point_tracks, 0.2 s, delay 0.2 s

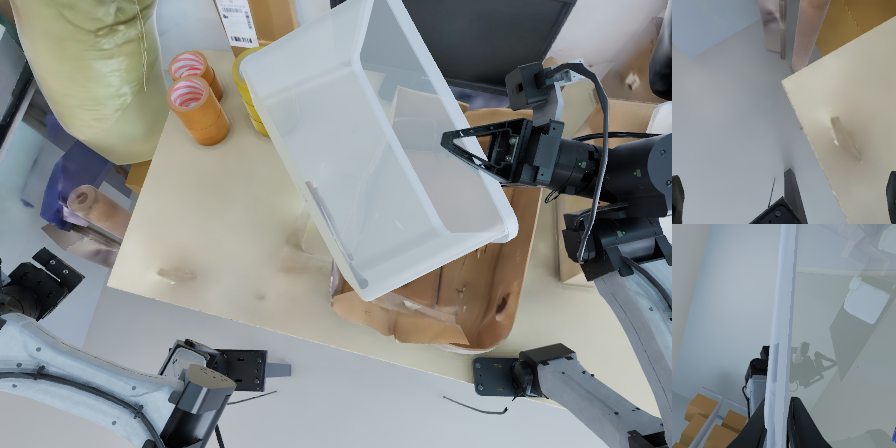R 128 -90 435, -98 -21 -2, -1 -8 100, 10. L -442 108 594, -33 1 94, 62 -75 23, 98. Camera 852, -7 -35 -93
0: (559.6, 164.9, 0.438)
1: (457.9, 139.3, 0.420)
2: (449.7, 142.9, 0.450)
10: (3.0, 312.6, 0.481)
11: (70.2, 266.1, 0.608)
12: (7.5, 328.8, 0.580)

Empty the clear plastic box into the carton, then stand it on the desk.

0: (585.1, 172.9, 0.463)
1: (517.8, 113.8, 0.421)
2: (505.8, 116.0, 0.441)
10: (2.8, 312.6, 0.481)
11: (70.1, 266.0, 0.607)
12: (7.4, 328.8, 0.580)
